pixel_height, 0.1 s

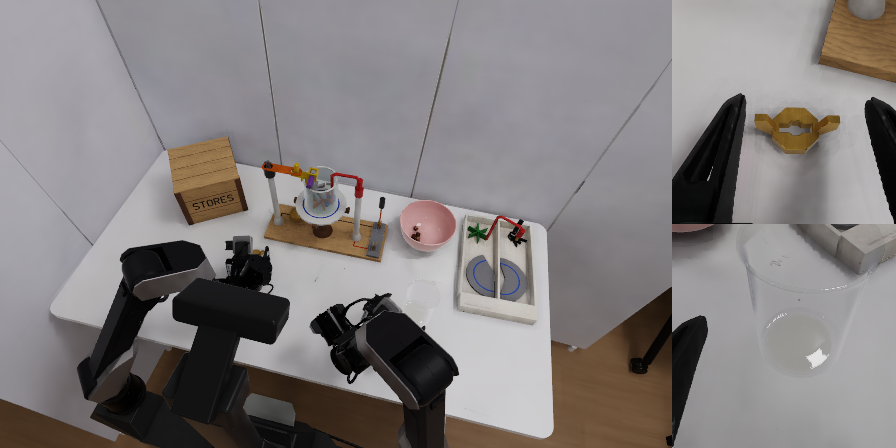R 150 868 391, 72 29 63, 66 0 -75, 97. L -213 922 590, -2 37 93, 100 -2 3, 63. Camera 965, 0 81 59, 100 0 0

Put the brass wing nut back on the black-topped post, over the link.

R403314097500500500501 L254252026499498501501
